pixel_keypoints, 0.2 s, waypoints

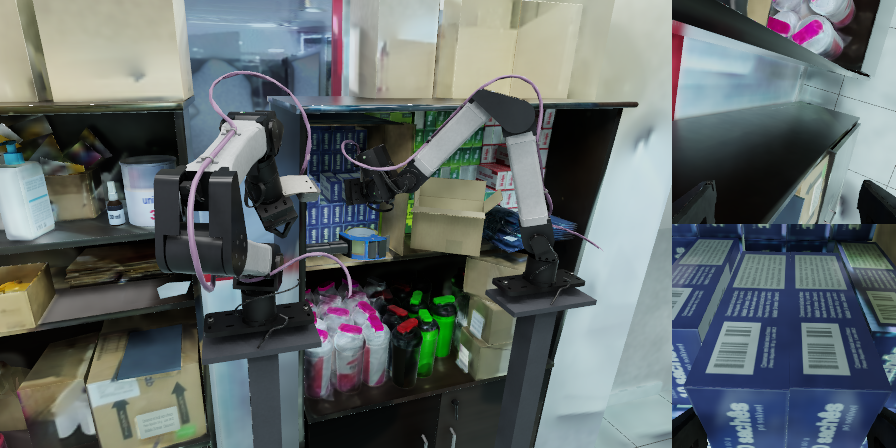R 66 -91 1154, -26 -5 96, 96 -11 26, 68. L -124 -4 869, 7 62 78, 45 68 -58, 61. Camera 460, 1 -95 -33

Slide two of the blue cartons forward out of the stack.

R539449500506453498540449502 L429438500448515502434479498
